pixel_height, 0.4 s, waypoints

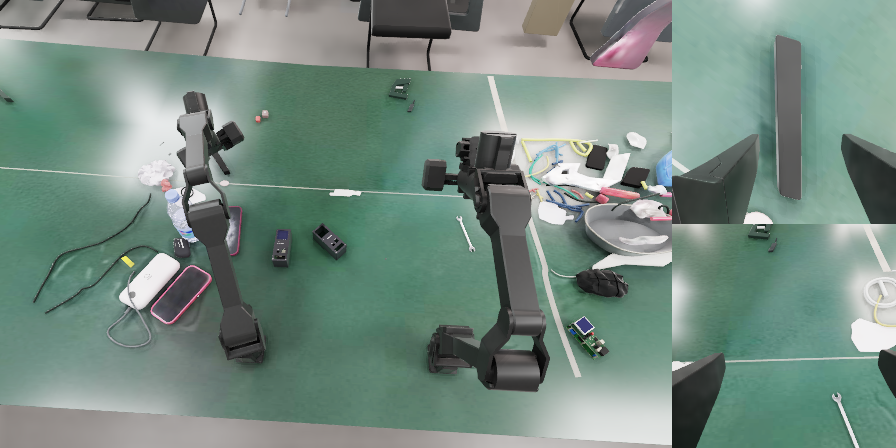R 281 635 499, 5 63 78, 100 0 -6, 86. L -359 852 731, -13 89 43, 83 -14 54, 47. Camera 921, 1 87 49, 100 -1 0

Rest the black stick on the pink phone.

R460170286500500500500 L213153062502499500499
